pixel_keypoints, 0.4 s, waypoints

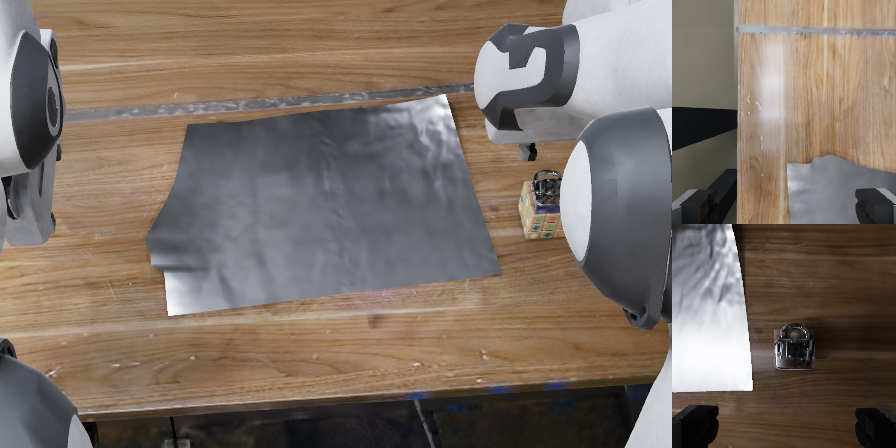R 269 -88 1133, 0 55 83, 100 -7 5, 76. L -289 -39 976, 1 56 83, -9 -83 55, 77. Camera 1080, 0 -56 -83

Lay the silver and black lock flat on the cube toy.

done
